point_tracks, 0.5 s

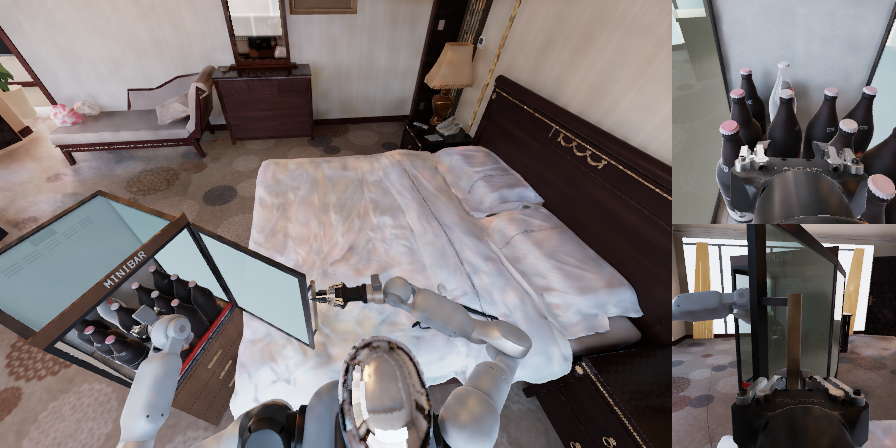R -80 259 921, -99 9 9, -1 -72 70, 17. L -709 348 948, -76 10 64, 43 -65 63, 56. Camera 1261, 1 -70 -72
0: (347.0, 294.7, 0.910)
1: (313.0, 302.0, 0.908)
2: (313.6, 292.4, 0.934)
10: (152.1, 323.8, 0.871)
11: (150.9, 310.3, 0.971)
12: (132.2, 328.6, 0.924)

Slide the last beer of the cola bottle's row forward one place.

0: (347.6, 294.1, 0.911)
1: (313.7, 298.8, 0.915)
2: (314.1, 293.6, 0.929)
10: (138.6, 314.9, 0.891)
11: (136.7, 304.5, 0.988)
12: (118.6, 322.8, 0.938)
